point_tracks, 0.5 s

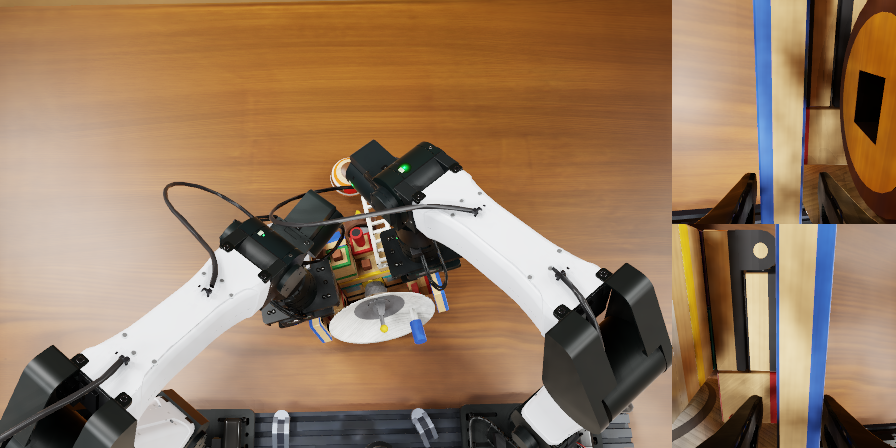R 132 62 810, 24 42 88, 95 -29 -13, 30. L -30 123 817, 25 40 88, 95 -28 -14, 31. Camera 903, 0 -31 -95
0: (419.1, 233.3, 0.705)
1: (411.8, 272.1, 0.813)
2: (446.0, 262.4, 0.807)
10: (288.3, 284.1, 0.711)
11: (332.0, 305.0, 0.813)
12: (298.4, 314.3, 0.821)

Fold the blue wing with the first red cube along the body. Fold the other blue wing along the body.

0: (420.3, 232.9, 0.701)
1: (419.5, 268.4, 0.809)
2: (439.0, 262.9, 0.805)
10: (287.8, 284.5, 0.711)
11: (323.8, 307.4, 0.815)
12: (304.5, 312.7, 0.819)
